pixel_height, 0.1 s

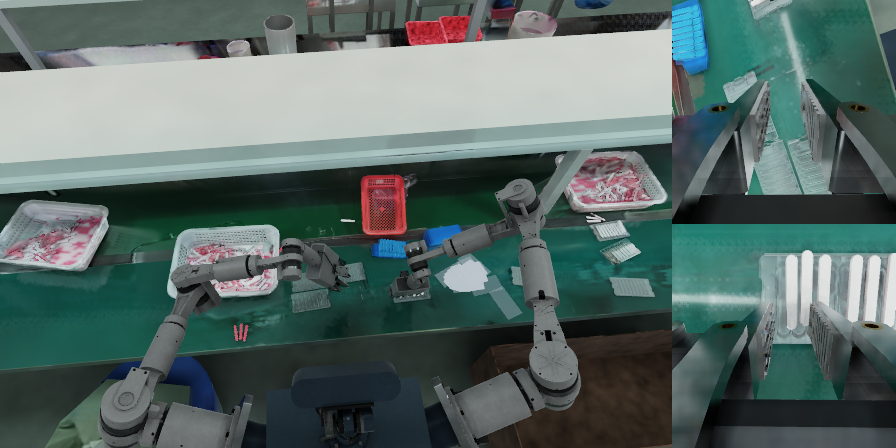R 200 1263 579, -3 96 27, 99 -1 13, 24. L 10 1127 562, 39 91 16, -18 25 -95, 21. Camera 1295, -1 83 56, 100 1 0

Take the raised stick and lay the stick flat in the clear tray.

R403291046497501500516 L344280168500500500501
